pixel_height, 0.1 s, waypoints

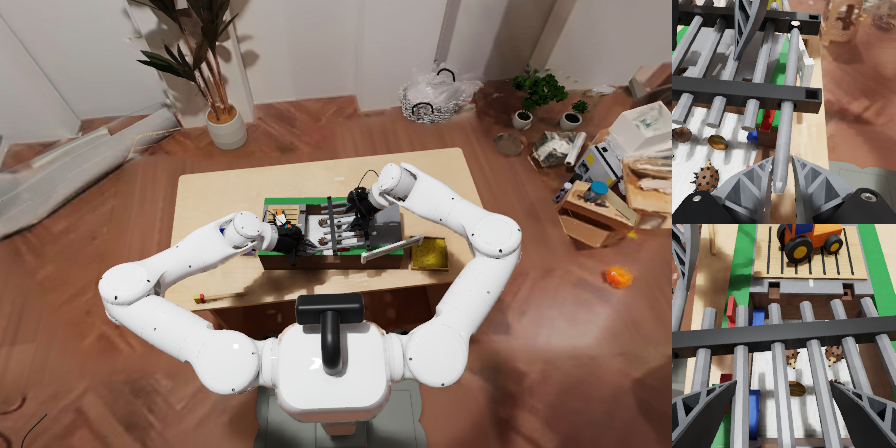R 12 1069 651, -59 81 1, 1 0 100, 65. L -93 1078 560, 75 65 13, 19 -3 -98, 9. Camera 1273, -2 86 52, 100 2 0

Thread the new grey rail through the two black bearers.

R348222205500500500482 L318249195499499500491
